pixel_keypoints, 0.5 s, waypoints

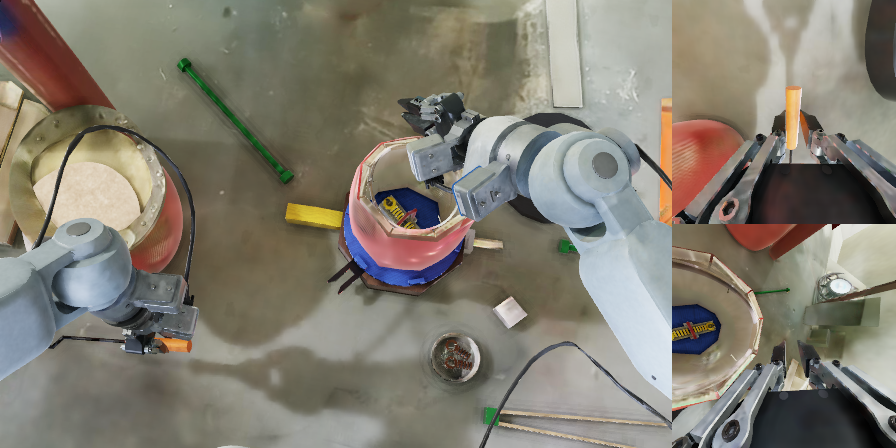R 91 -149 996, -52 -37 77, -31 -76 -57, 19. L -249 175 1128, 10 44 89, -13 90 -43, 19. Camera 1247, 0 -23 -97

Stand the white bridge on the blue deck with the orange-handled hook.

R629367500573346499565312501 L302667544313715543316697536
